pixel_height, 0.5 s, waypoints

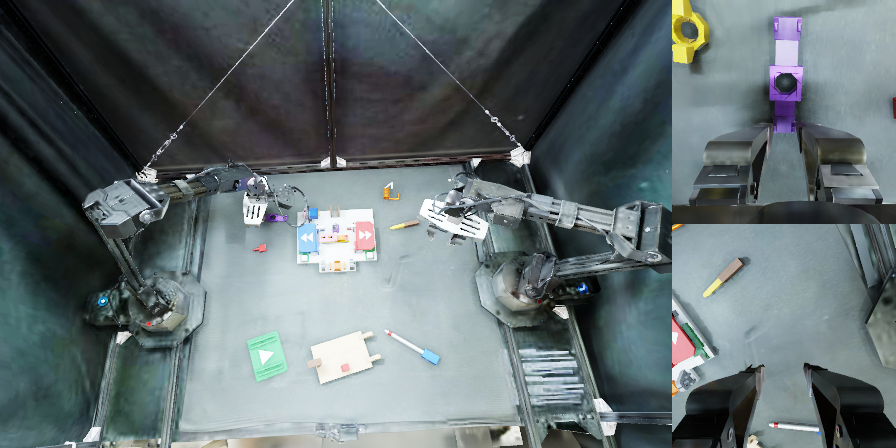R 242 877 378, -3 100 1, 90 3 -43, 33. L -246 1024 523, 0 100 0, -4 0 -100, 17. Camera 1036, -2 90 43, 100 2 0

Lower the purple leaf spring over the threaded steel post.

R441241153499499497501 L259213036499500501483
